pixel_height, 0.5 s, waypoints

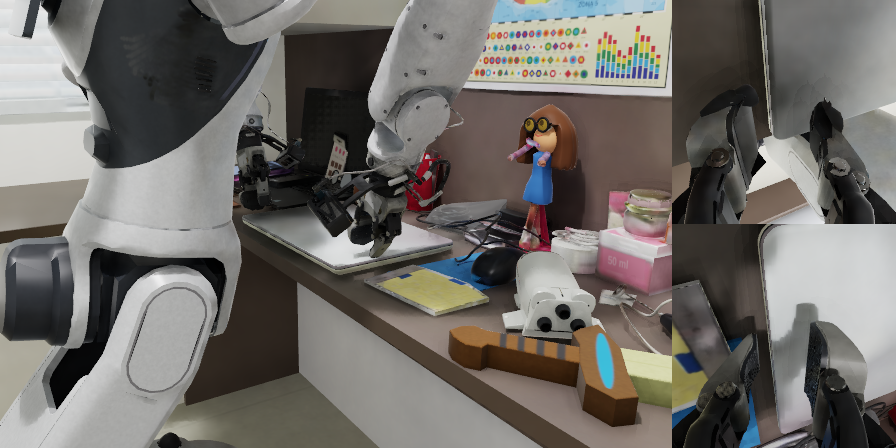R 54 293 909, -19 93 32, -48 -37 80, 31. L -156 292 1205, 21 92 -33, 50 -39 -77, 31. Camera 337, 0 27 96, 100 0 0

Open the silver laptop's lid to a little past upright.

R350252040490497495499 L254206041512501507499
